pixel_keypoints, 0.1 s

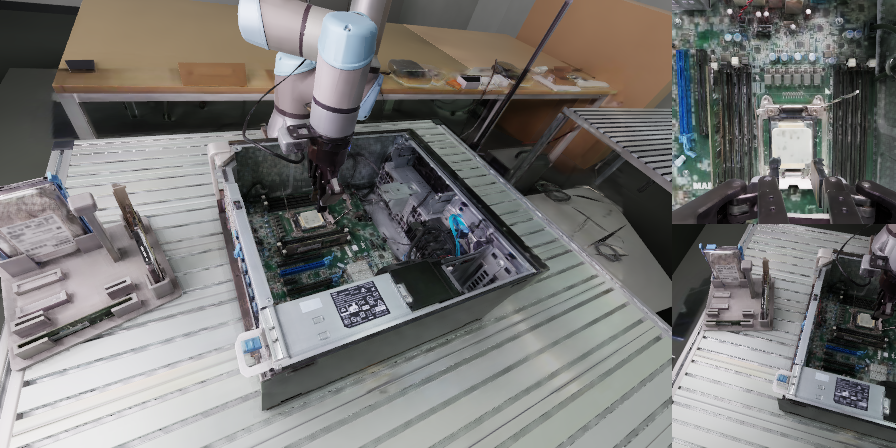R -35 -47 611, -17 66 73, -38 -73 57, 30. Camera 500, 18 -66 -73

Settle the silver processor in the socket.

R496386489491471493483450488
